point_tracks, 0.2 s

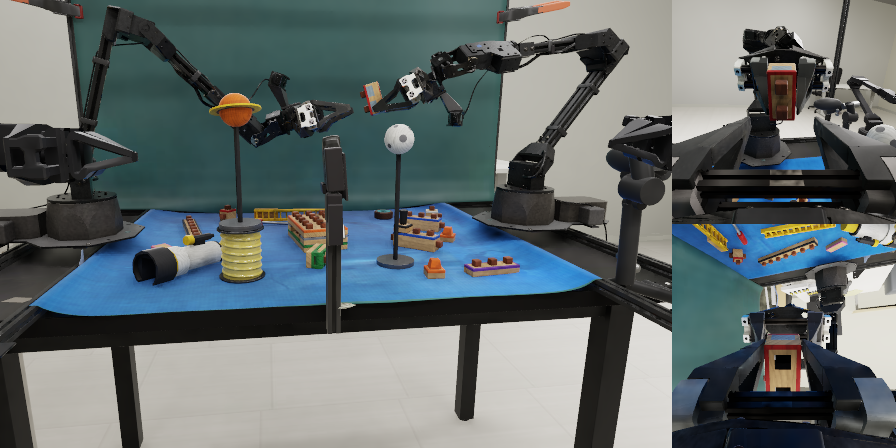R 94 -249 1009, -86 47 20, -15 15 -98, 31. L 22 -251 1017, 95 -25 -17, -14 14 -98, 55. Camera 274, 0 -98 -22
0: (429.2, 79.5, 0.985)
1: (379.9, 110.0, 1.034)
2: (378.6, 107.8, 0.984)
10: (294.4, 124.6, 1.038)
11: (344.0, 107.1, 0.981)
12: (348.1, 110.7, 1.054)

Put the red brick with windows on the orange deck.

0: (429.2, 79.5, 0.985)
1: (379.7, 109.9, 1.028)
2: (378.7, 108.1, 0.989)
10: (304.9, 121.5, 1.036)
11: (354.5, 102.7, 0.979)
12: (358.3, 106.6, 1.049)
